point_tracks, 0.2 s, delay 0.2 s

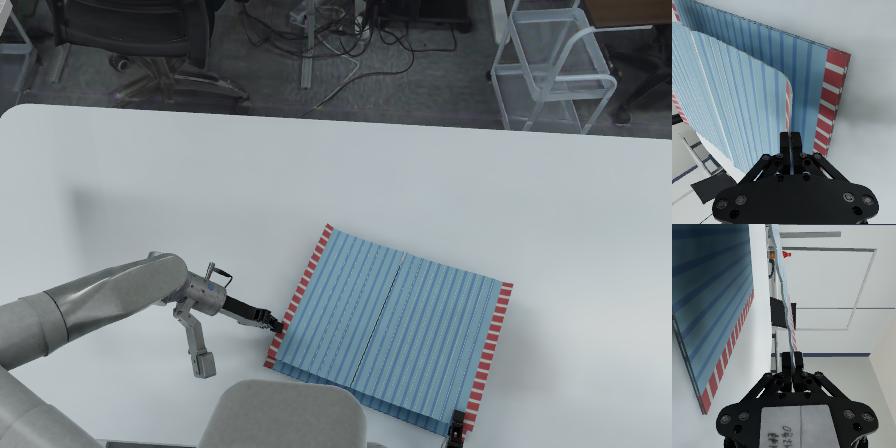R 215 341 1071, 31 -83 46, 0 -48 -88, 2. L -113 198 1162, 73 43 53, -63 13 76, 2. Camera 1176, 1 -48 -88
0: (442.1, 488.0, 1.016)
1: (456.7, 419.0, 1.081)
2: (458.9, 416.4, 1.062)
10: (224.7, 304.9, 1.099)
11: (273.7, 327.4, 1.171)
12: (280.0, 327.4, 1.154)

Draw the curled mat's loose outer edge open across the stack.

0: (442.3, 490.7, 1.016)
1: (456.9, 421.4, 1.080)
2: (458.9, 419.1, 1.062)
10: (225.8, 309.9, 1.110)
11: (273.4, 332.1, 1.183)
12: (279.3, 332.2, 1.168)
